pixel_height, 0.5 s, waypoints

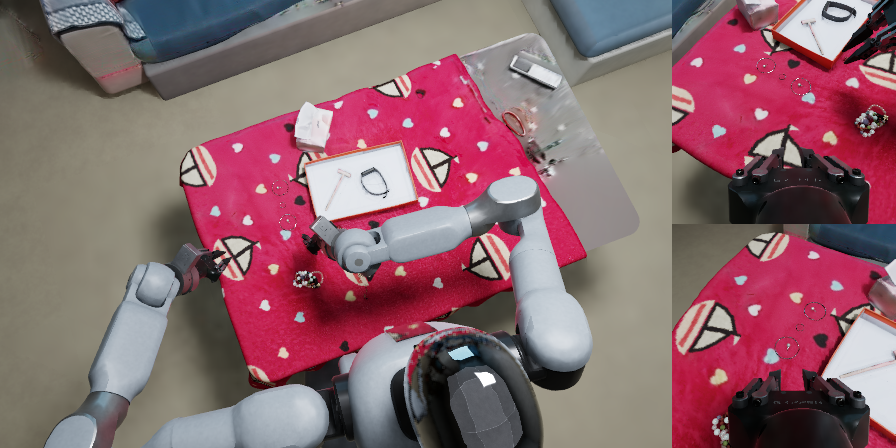R -82 1369 297, -41 84 35, 65 0 76, 27. L -288 1335 225, 32 87 38, 77 0 -64, 21. Camera 1479, 0 97 23, 100 0 0

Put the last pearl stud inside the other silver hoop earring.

R310234116499499500501 L226256143500500500501
